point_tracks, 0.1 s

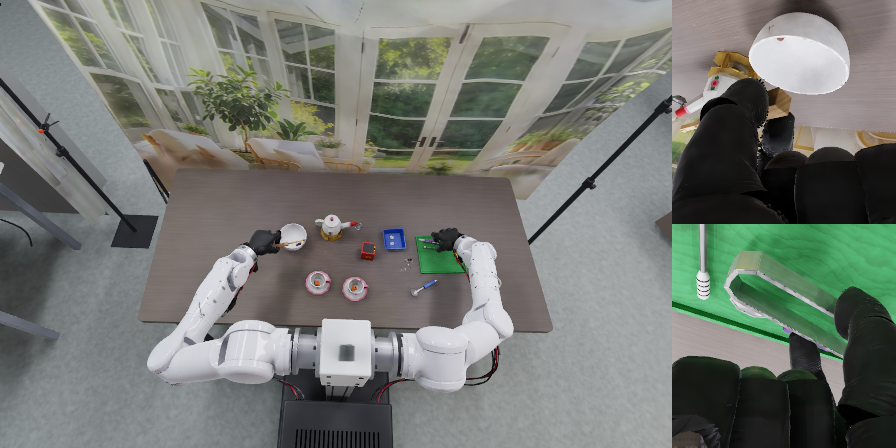R 423 89 1534, -55 46 70, -4 82 -57, 25, tips 11 -123 195, 14 -162 191, -3 -123 118, 10 -123 107, 24 -121 99. L -214 77 1394, 69 27 67, -12 -87 47, 8, tips -14 128 193, -15 146 188, -28 122 116, -12 121 111, 6 120 103. Camera 1408, 2 -49 -87
0: (459.8, 232.5, 1.451)
1: (436.7, 240.9, 1.547)
2: (438.0, 250.0, 1.521)
3: (0.011, -0.123, 0.195)
4: (0.014, -0.162, 0.191)
5: (-0.003, -0.123, 0.118)
6: (0.010, -0.123, 0.107)
7: (0.024, -0.121, 0.099)
10: (252.9, 236.5, 1.313)
11: (279.3, 241.0, 1.401)
12: (279.6, 247.8, 1.387)
13: (-0.014, 0.128, 0.193)
14: (-0.015, 0.146, 0.188)
15: (-0.028, 0.122, 0.116)
16: (-0.012, 0.121, 0.111)
17: (0.006, 0.120, 0.103)

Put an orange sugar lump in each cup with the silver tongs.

0: (458.5, 232.7, 1.451)
1: (435.9, 240.6, 1.550)
2: (437.4, 250.2, 1.525)
10: (255.9, 237.2, 1.320)
11: (284.1, 241.6, 1.396)
12: (284.5, 246.2, 1.386)
13: (-0.014, 0.129, 0.193)
